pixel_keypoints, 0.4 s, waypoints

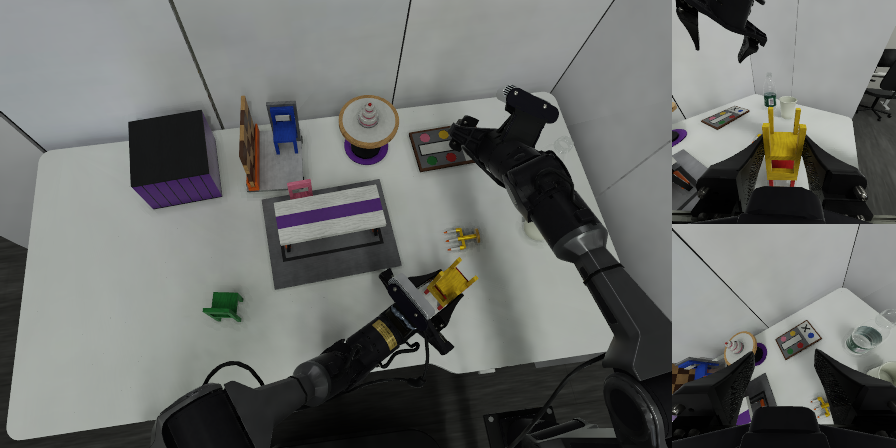R 240 -146 726, -1 -44 90, 92 34 18, 76. L 184 107 738, 79 -48 38, 60 75 -30, 45. Camera 860, 0 -37 -93

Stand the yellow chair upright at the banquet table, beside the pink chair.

R678419499621364492678376486 L556655496620614498597573495
